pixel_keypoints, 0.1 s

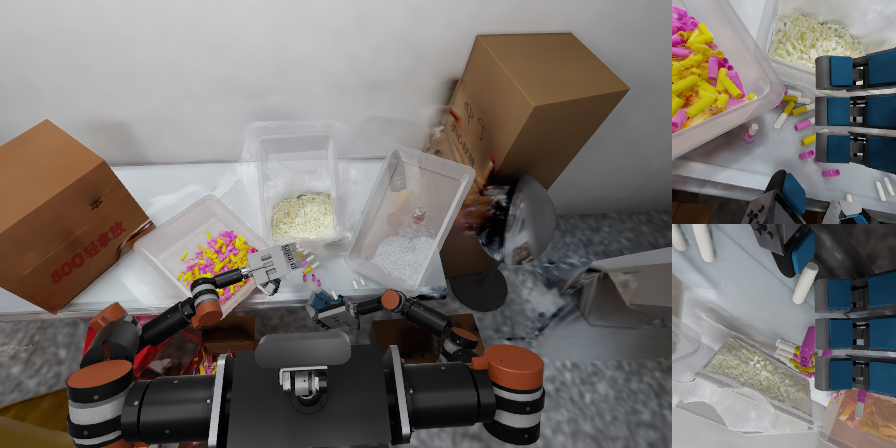R -11 289 1437, -5 -67 74, 100 -2 5, 13, tips -98 -72 131, -87 -93 123, -62 -110 119, -36 -124 114. L -193 179 1304, -17 19 97, 62 -74 26, 20, tips -100 70 133, -91 102 127, -64 116 124, -36 127 116. Camera 1370, 1 -53 -84

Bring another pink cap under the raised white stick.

R499648501492609500502608501t500500500i500501499m500501499r500501499 L448572500451566501442583499t499500500i500500500m500500500r500500500
